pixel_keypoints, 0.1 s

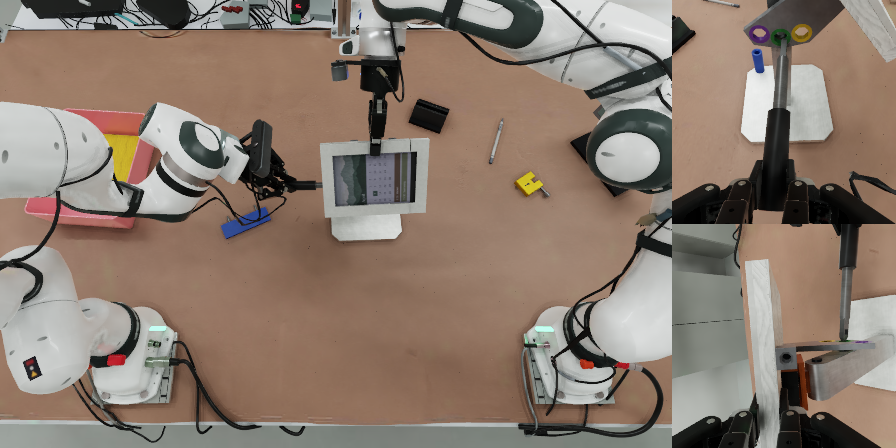R 81 -156 831, -3 92 40, 5 -39 92, 18. L -111 -96 975, 66 27 70, 0 93 -36, 23. Camera 1036, 0 -36 -93

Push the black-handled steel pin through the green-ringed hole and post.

R532304500525396512524392492 L427413493467446494467436486
